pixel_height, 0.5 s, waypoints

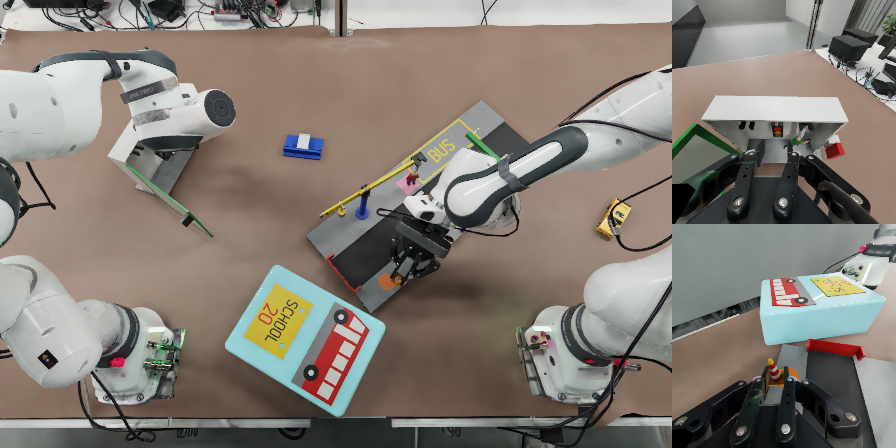R 148 974 214, -42 66 -62, -81 3 58, 23. L -448 883 551, -66 71 25, 36 0 93, 35. Camera 1045, -1 94 34, 100 1 0

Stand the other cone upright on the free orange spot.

R392274069499504504478 L164140162500500500501
